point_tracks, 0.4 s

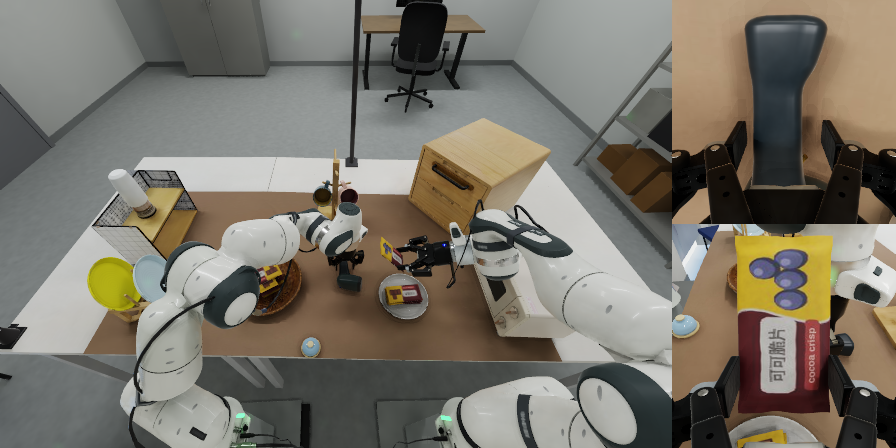R 208 115 894, -90 18 39, 13 -75 65, 66. L 36 177 1103, -1 66 75, 100 -4 6, 66. Camera 964, -1 -65 -76
0: (437.1, 253.9, 0.847)
1: (399.2, 270.2, 0.866)
2: (398.7, 248.4, 0.921)
10: (346.1, 250.2, 1.012)
11: (355.2, 266.9, 1.105)
12: (334.3, 268.0, 1.100)

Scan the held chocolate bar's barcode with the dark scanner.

0: (436.6, 253.6, 0.846)
1: (398.8, 264.9, 0.879)
2: (398.5, 253.3, 0.909)
10: (346.0, 248.8, 1.008)
11: (358.0, 265.6, 1.101)
12: (331.5, 267.0, 1.095)
